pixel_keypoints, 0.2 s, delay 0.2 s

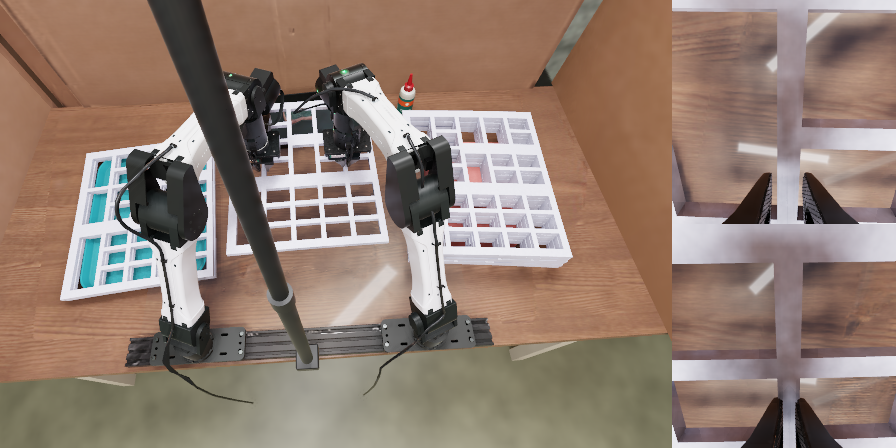R 22 -147 896, 1 42 91, 100 -8 3, 9. L -173 -135 889, 0 41 91, 100 -8 4, 17. Camera 873, -1 -47 -88

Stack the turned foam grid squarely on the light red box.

R510360500505409501514408500 L417364492438411493416413493
